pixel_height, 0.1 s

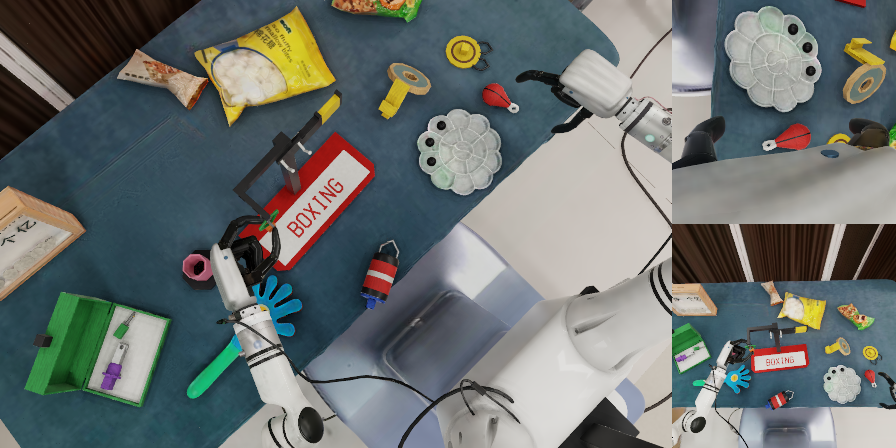R 365 901 387, -54 84 -3, -66 -40 64, 105, tips -2 71 141, -9 166 143, -18 69 92, -34 75 80, -51 77 69. L -97 845 161, 63 -4 78, -78 -7 62, 14, tips -3 100 113, 16 116 144, 20 69 88, 37 74 78, 53 77 69. Camera 1052, 1 98 19, 100 -1 0

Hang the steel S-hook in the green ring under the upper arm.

L272225202500501501486t500500500i500500500
